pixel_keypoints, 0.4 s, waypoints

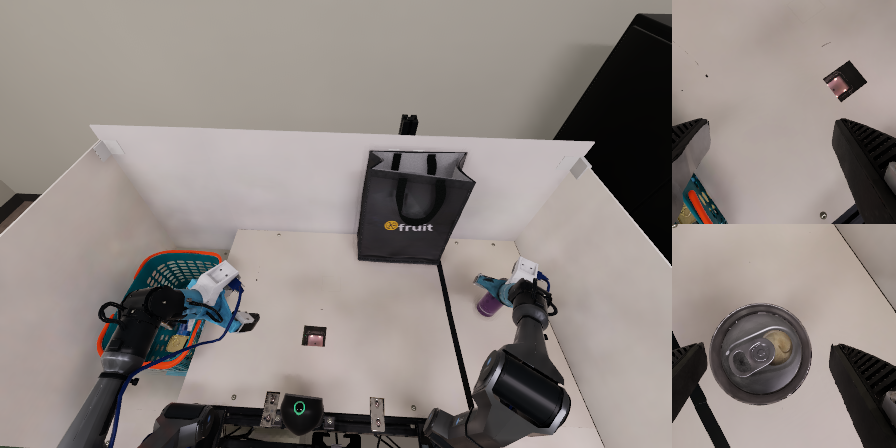R 485 204 836, 29 19 94, 84 42 -35, 93. L -240 202 714, 34 25 91, 76 50 -42, 93. Camera 886, 1 -65 -76

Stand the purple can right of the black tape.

R686610380648589401697624392 L369621500420644498391599502
